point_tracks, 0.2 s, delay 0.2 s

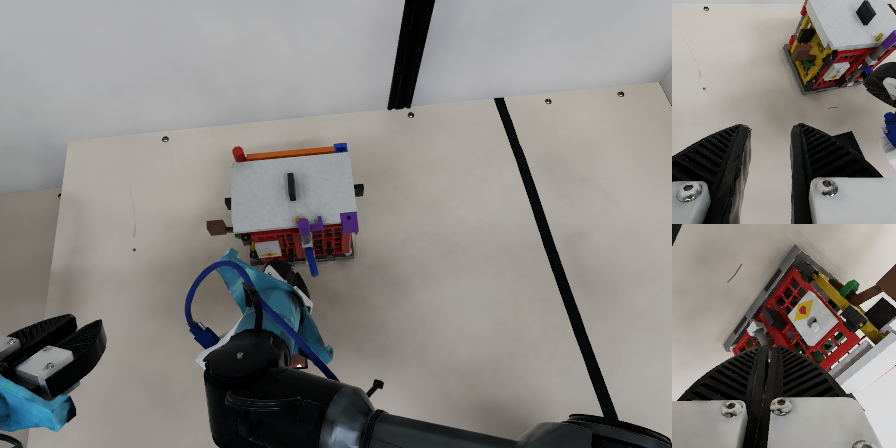R -63 68 598, 4 -26 96, -68 -72 -17, 0. L -267 112 485, 35 -37 86, 94 11 -33, 23. Camera 686, 0 -42 -91
0: (270.8, 320.0, 0.483)
1: (292.3, 282.5, 0.600)
2: (281.5, 271.7, 0.597)
10: (-41.2, 414.9, 0.382)
11: (95.3, 335.2, 0.478)
12: (63.9, 327.5, 0.492)

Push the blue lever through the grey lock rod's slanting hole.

0: (269.9, 316.2, 0.498)
1: (291.2, 279.9, 0.615)
2: (280.4, 269.3, 0.611)
10: (-41.2, 414.9, 0.382)
11: (95.2, 335.1, 0.478)
12: (63.8, 327.3, 0.492)
